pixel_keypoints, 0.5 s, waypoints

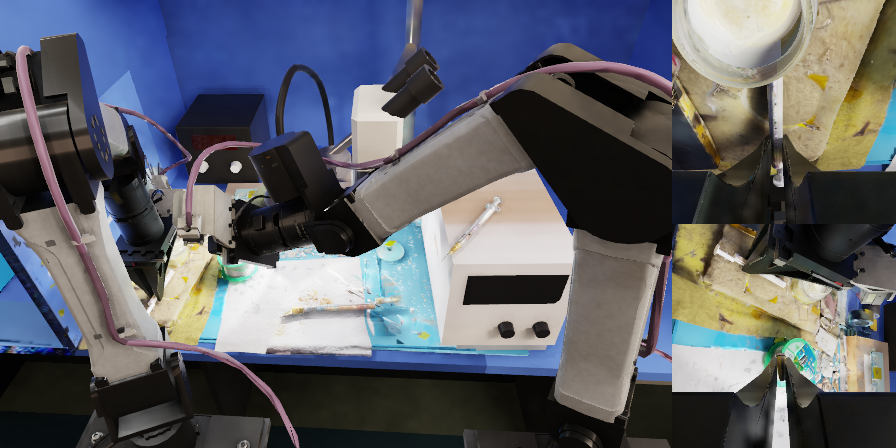R -154 37 656, -85 20 49, -6 -96 28, 6. L -278 102 734, 9 72 69, 99 1 -13, 8. Camera 557, -4 -77 -63

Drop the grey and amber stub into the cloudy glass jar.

R459515500390550502390528499 L294513510329594510317593509
